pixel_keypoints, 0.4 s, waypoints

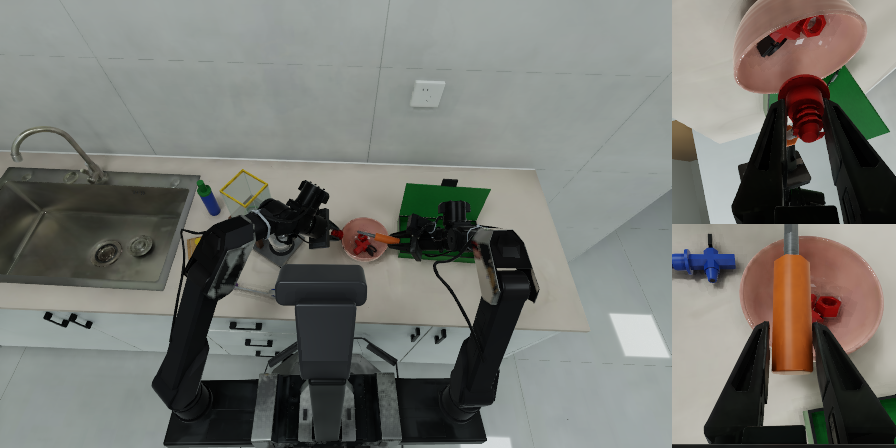R 160 47 963, -85 4 52, 24 -85 47, 22. L -2 27 956, 54 20 82, -2 -97 25, 21. Camera 981, 1 -52 -85

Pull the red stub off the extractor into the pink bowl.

R623511543582517557583508546 L500499540519498540520509549
